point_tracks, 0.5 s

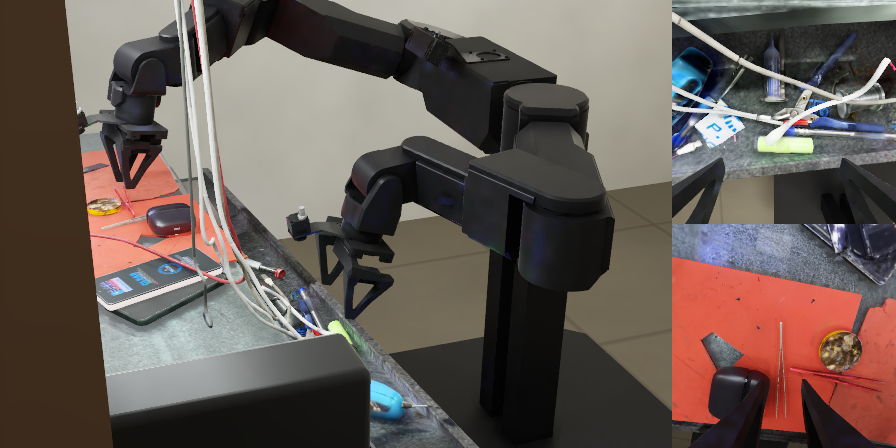R -312 -69 1525, -19 93 32, -59 -37 72, 30. L 6 95 1394, -30 90 32, -33 -42 85, 94. Base. Camera 649, 0 -91 -41
0: (136.1, 99.7, 1.486)
1: (133.5, 183.5, 1.507)
2: (118.9, 172.2, 1.543)
10: (367.6, 214.1, 1.355)
11: (326.7, 274.3, 1.442)
12: (354.5, 314.1, 1.346)
base: (0.000, 0.000, 0.000)

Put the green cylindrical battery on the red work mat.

0: (130.9, 113.2, 1.490)
1: (129.8, 196.5, 1.511)
2: (115.4, 185.3, 1.547)
10: (367.5, 224.0, 1.363)
11: (327.3, 284.0, 1.449)
12: (358.1, 323.8, 1.355)
